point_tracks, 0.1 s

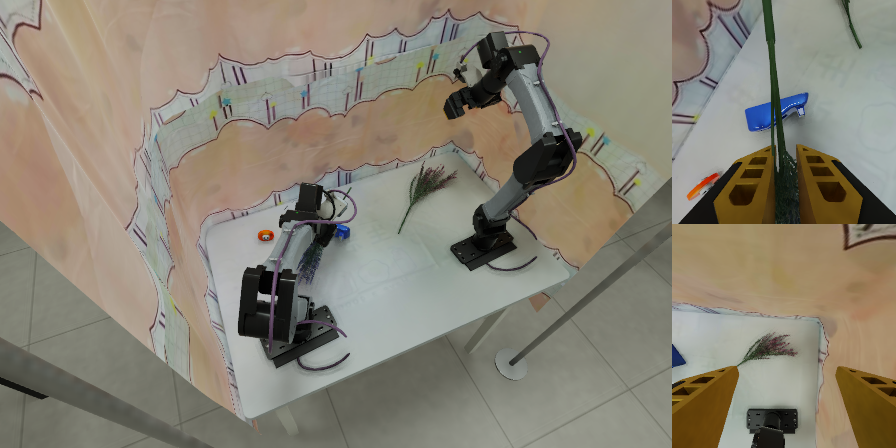R 371 -334 1098, -20 18 96, 89 -37 26, 93. L -29 13 1082, 26 6 96, 78 57 -24, 15. Camera 983, 0 -60 -80
0: (487.9, 87.2, 0.983)
1: (447.7, 114.8, 1.084)
2: (478.9, 103.4, 1.113)
10: (312.5, 226.2, 0.966)
11: (330.6, 232.0, 1.077)
12: (321.1, 225.0, 1.086)

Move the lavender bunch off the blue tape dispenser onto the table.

0: (487.9, 87.2, 0.983)
1: (447.7, 114.8, 1.083)
2: (478.9, 103.4, 1.113)
10: (320.1, 226.2, 0.966)
11: (335.5, 233.6, 1.078)
12: (330.2, 229.4, 1.084)
